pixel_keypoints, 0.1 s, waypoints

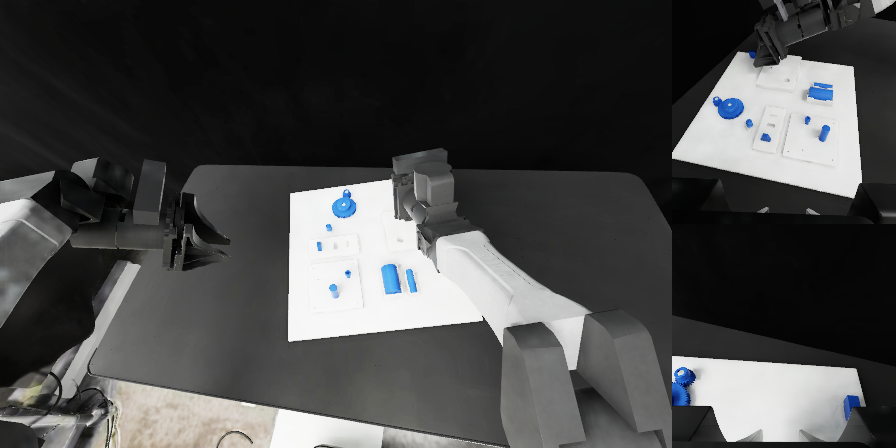R 160 -55 665, -9 -49 87, 98 -19 0, 31. L -200 46 505, 87 9 49, 24 78 -57, 31. Camera 598, -12 -54 -83

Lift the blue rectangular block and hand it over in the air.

R615496452584457458605453455 L309534504388560499388519506
